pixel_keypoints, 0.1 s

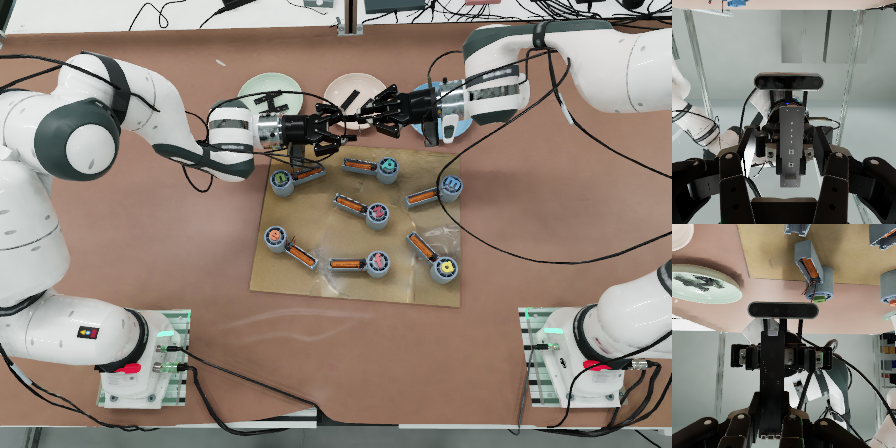R 62 -255 950, -96 8 27, -1 94 -34, 20. L 42 -236 985, 100 -2 -9, 1 -94 34, 54. Camera 1037, -3 -34 -94

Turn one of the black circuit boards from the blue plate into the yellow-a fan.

R577327500526334497526345504 L472358506519338504519373507
